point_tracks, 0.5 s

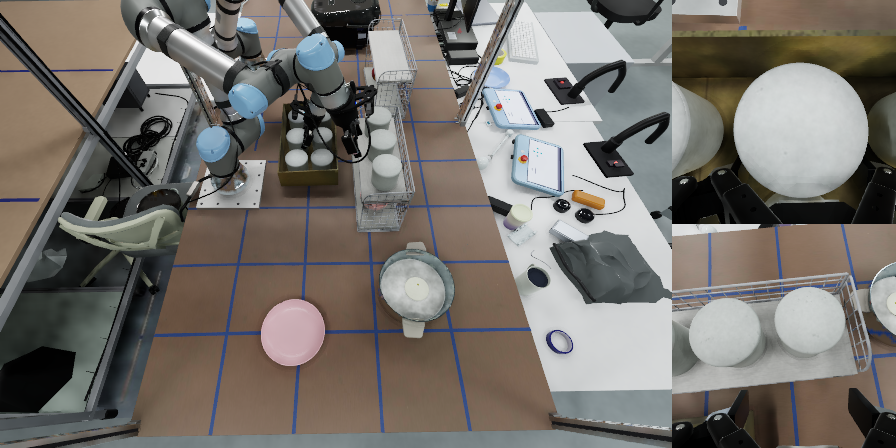R 70 -236 904, 38 48 79, -7 87 -49, 87. L -142 -362 1302, -37 47 80, -3 -87 49, 84. Camera 1008, -1 -49 -87
0: (345.2, 115.4, 0.810)
1: (359.9, 133.1, 0.931)
2: (358.6, 159.3, 0.878)
10: (311.9, 120.4, 1.206)
11: (303.6, 132.4, 1.328)
12: (303.2, 149.8, 1.277)

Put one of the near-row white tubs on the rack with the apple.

0: (345.2, 115.4, 0.810)
1: (359.9, 133.1, 0.931)
2: (358.6, 159.4, 0.878)
10: (311.6, 115.6, 1.185)
11: (303.1, 131.5, 1.297)
12: (302.8, 142.3, 1.265)
